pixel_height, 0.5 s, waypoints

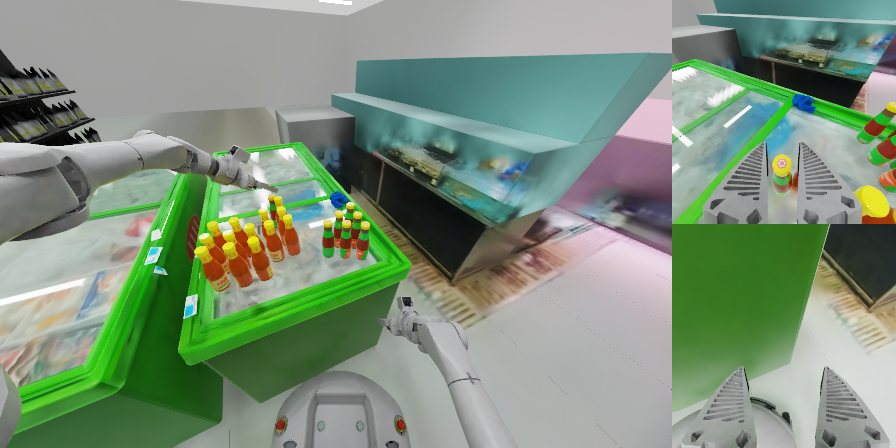R 244 839 375, -2 88 48, 100 1 2, 119. L -280 408 738, 45 64 62, 81 0 -59, 49. Base. Camera 761, 0 64 77, 100 0 0

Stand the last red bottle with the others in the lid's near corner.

L271197310501500501494 B500500500
